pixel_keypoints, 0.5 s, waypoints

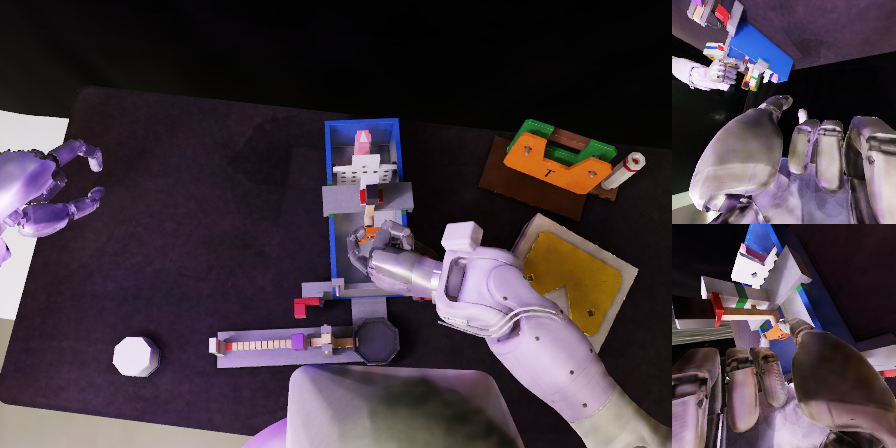R 59 9 946, -28 -68 68, 95 -8 32, 23, tips -55 -79 195, -49 -107 195, -28 -77 100, -9 -79 93, 10 -87 83. L -324 -61 812, 54 -6 84, -14 -99 2, 22, tips -48 80 195, -46 109 195, -23 75 103, -3 77 97, 16 85 87. Camera 1045, 0 -29 -96

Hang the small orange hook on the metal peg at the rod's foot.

R564589503527506504546502500t500500500i500499500 L175432500261407500265457500t500500500i500499500r500500500
